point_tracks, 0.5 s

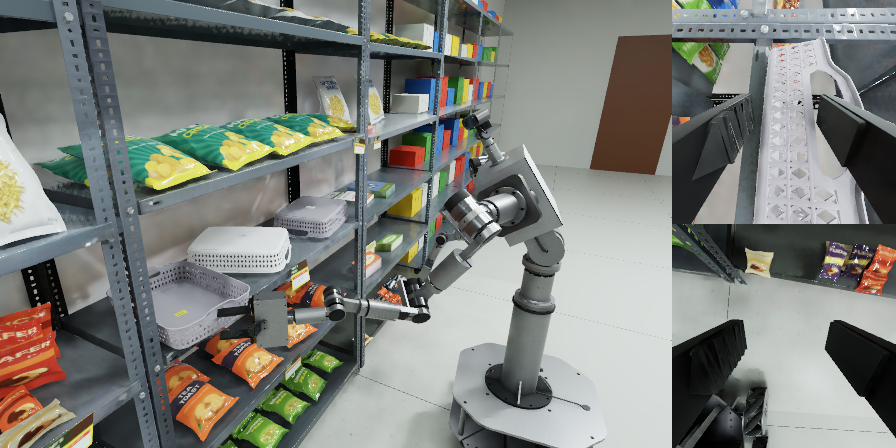R 433 326 2133, -29 84 46, 38 -34 86, 72. L -289 258 1044, -98 6 -16, 0 -94 -35, 57. Base. Head 26 32. Camera 615, 0 -94 -34
0: (426.9, 268.0, 2.078)
1: (416.1, 290.1, 2.094)
2: (419.8, 281.8, 2.173)
10: (271.1, 319.5, 1.063)
11: (222.7, 311.1, 1.030)
12: (225.5, 336.7, 1.057)
base: (0.000, 0.000, 0.000)
head: (0.449, 0.562)

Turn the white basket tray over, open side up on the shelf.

0: (426.9, 268.0, 2.078)
1: (416.1, 290.1, 2.094)
2: (419.7, 281.8, 2.173)
10: (282.3, 317.8, 1.067)
11: (234.4, 309.6, 1.034)
12: (236.9, 334.6, 1.060)
head: (0.448, 0.561)
